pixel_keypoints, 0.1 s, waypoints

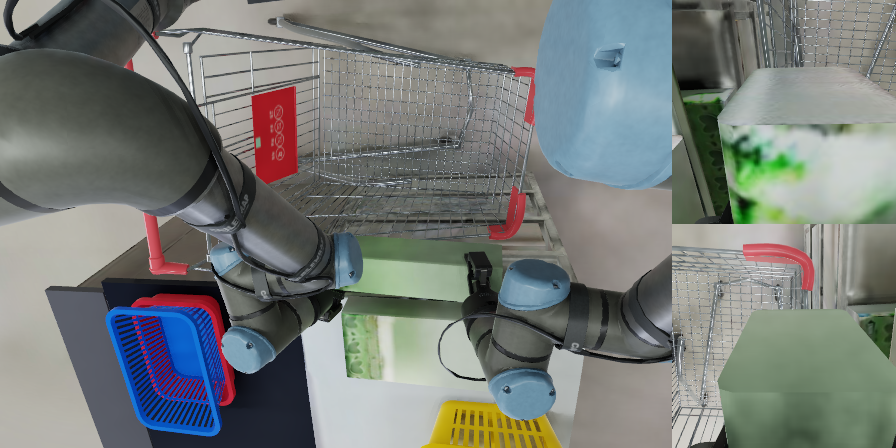R 245 95 899, 5 -37 93, 6 93 37, 78. L 19 82 967, 48 -35 81, -5 -93 -37, 78. Camera 872, -23 39 -89

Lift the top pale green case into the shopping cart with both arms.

R646616519631545526631587508 L480591517509530524511569508
